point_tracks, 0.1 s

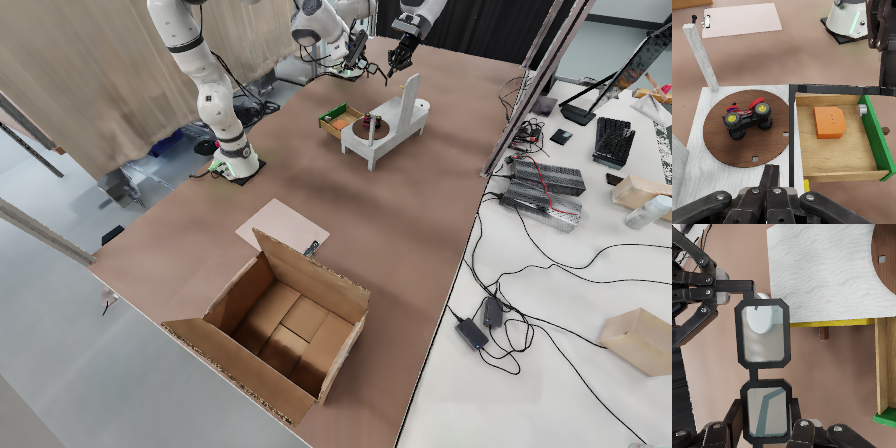R 111 -699 1154, 55 4 84, -53 79 31, 40. L 236 -653 1161, -53 78 33, -66 -62 42, 0. Camera 864, -2 -58 -81
0: (347.4, 46.5, 1.053)
1: (365.4, 56.3, 1.145)
2: (357.7, 69.7, 1.163)
10: (406.9, 46.8, 1.121)
11: (388.2, 73.5, 1.165)
12: (391.7, 75.3, 1.157)

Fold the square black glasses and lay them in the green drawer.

0: (347.3, 46.5, 1.054)
1: (362.7, 60.8, 1.151)
2: (360.1, 65.3, 1.157)
10: (404.3, 51.3, 1.128)
11: (386.2, 77.9, 1.172)
12: (389.6, 79.6, 1.163)
